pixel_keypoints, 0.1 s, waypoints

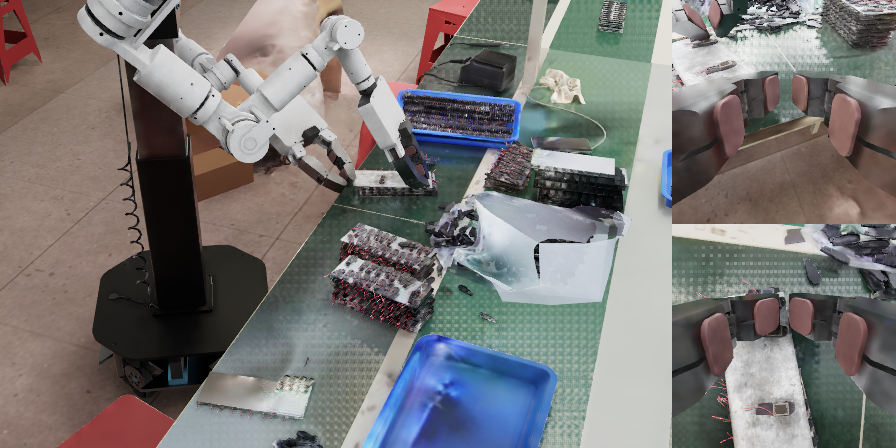R 218 -101 2093, 50 77 40, -25 56 -79, 13. L 28 -99 2095, 66 71 -23, -67 44 -59, 25. Base. Camera 1131, 0 -83 -56

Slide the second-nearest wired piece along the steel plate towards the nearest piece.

R561381501584435500582443502 L479393500504448499518435501 B500500500
